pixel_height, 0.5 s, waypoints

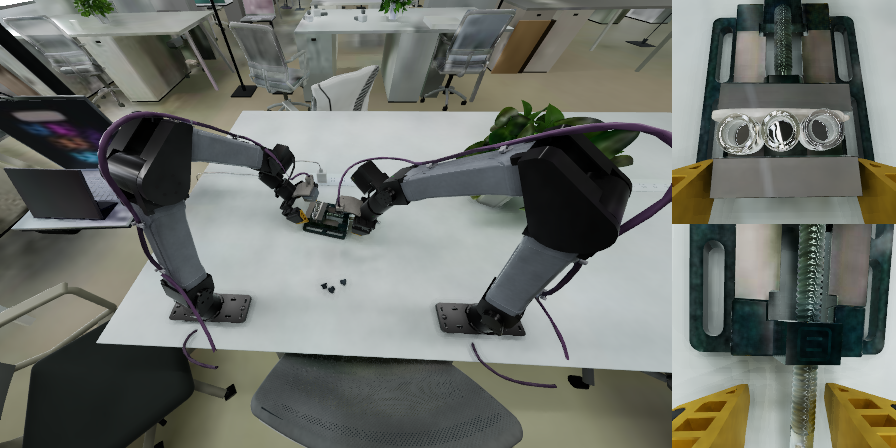R 60 524 354, -34 92 20, 20 -14 97, 43. L -99 516 403, 62 77 -17, -26 0 -97, 80. Camera 554, -1 83 55, 100 2 0

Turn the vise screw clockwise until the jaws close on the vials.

R356215048558509490493 L310210038501500501490
